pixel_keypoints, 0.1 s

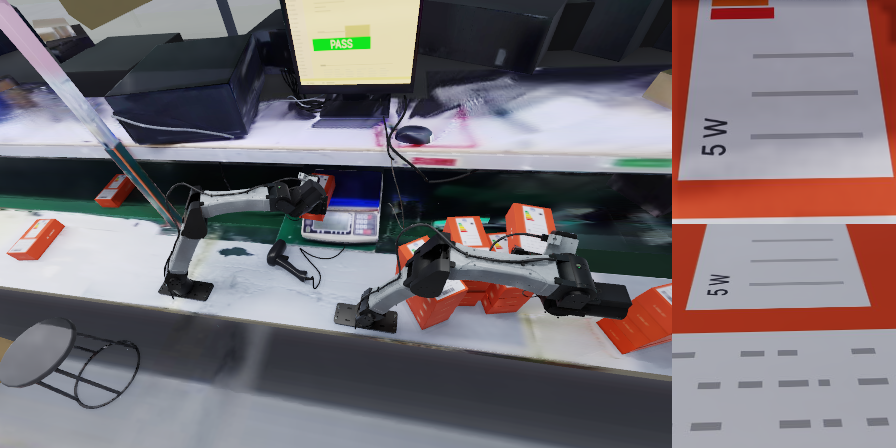R 496 72 714, 31 -45 84, 95 21 -24, 87. L -82 -88 1060, 24 -21 95, 96 16 -21, 87. Camera 905, -10 -63 -77

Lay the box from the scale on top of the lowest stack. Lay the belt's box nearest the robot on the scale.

R715593489686541480716549491 L468465495488459498472456491
